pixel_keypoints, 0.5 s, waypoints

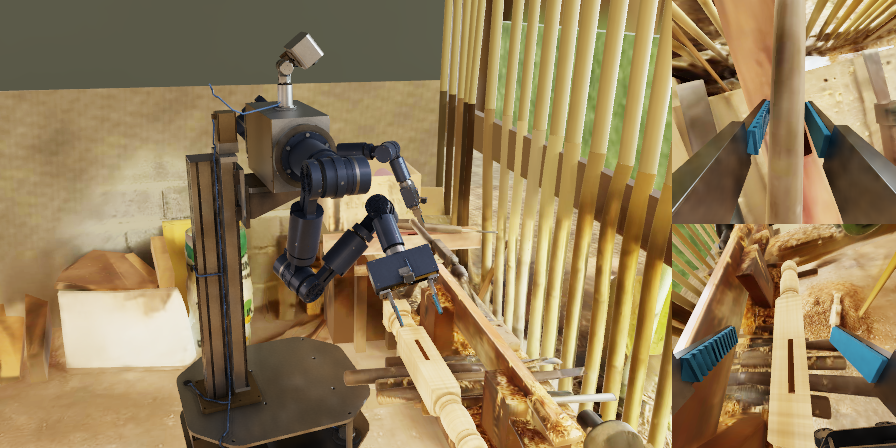R 198 214 1483, 30 85 -43, -95 29 -9, 91. L 324 0 2371, 39 91 12, -18 20 -96, 33. Base. Head -6 52. Camera 914, 0 -94 -34

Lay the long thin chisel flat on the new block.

R566568500604626500562645500 L574457500585503497586498503 B500500500 E500499
